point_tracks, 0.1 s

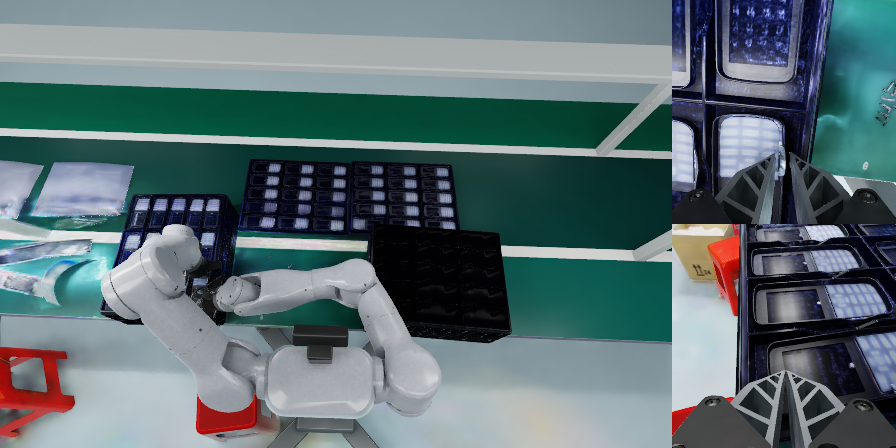R -432 249 1186, -72 21 66, 16 -87 46, 0. L -418 177 1214, -1 46 89, 99 -8 6, 10. Camera 1338, 1 -46 -89
0: (218.0, 300.0, 1.106)
1: (197.4, 306.2, 1.181)
2: (199.5, 300.0, 1.190)
10: (194.2, 265.4, 1.107)
11: (210.9, 278.4, 1.215)
12: (201.5, 279.3, 1.213)

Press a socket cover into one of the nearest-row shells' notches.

0: (219.7, 298.7, 1.092)
1: (199.1, 305.2, 1.168)
2: (201.2, 299.0, 1.177)
10: (192.6, 263.3, 1.094)
11: (209.4, 276.6, 1.201)
12: (200.3, 277.4, 1.200)
